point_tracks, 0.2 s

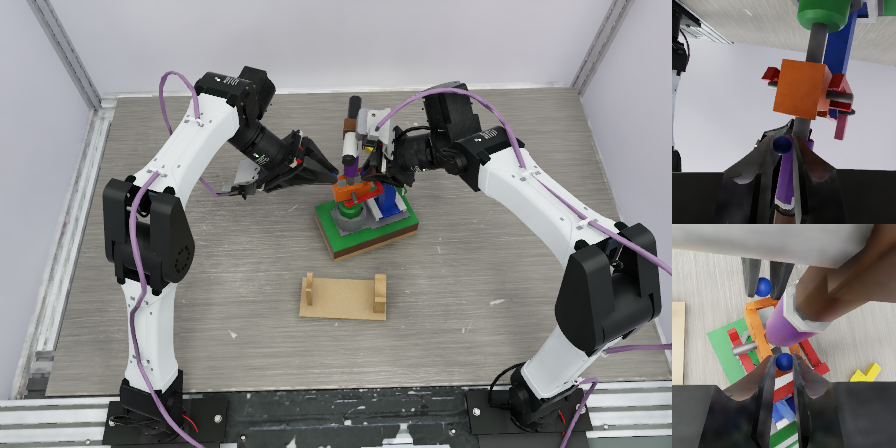R 52 -90 919, -84 7 54, 11 -95 29, 13. L -15 -79 920, 68 52 52, 10 -77 64, 13. Camera 959, -1 -51 -86
0: (432.3, 161.8, 0.854)
1: (365.7, 180.0, 0.914)
2: (367.4, 162.3, 0.923)
10: (275.5, 135.5, 0.858)
11: (328.4, 170.9, 0.931)
12: (326.3, 184.5, 0.910)

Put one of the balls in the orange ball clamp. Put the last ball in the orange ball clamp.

0: (428.9, 163.0, 0.856)
1: (363.9, 176.2, 0.921)
2: (365.3, 165.5, 0.926)
10: (282.4, 137.2, 0.871)
11: (333.8, 174.5, 0.939)
12: (332.7, 182.6, 0.926)
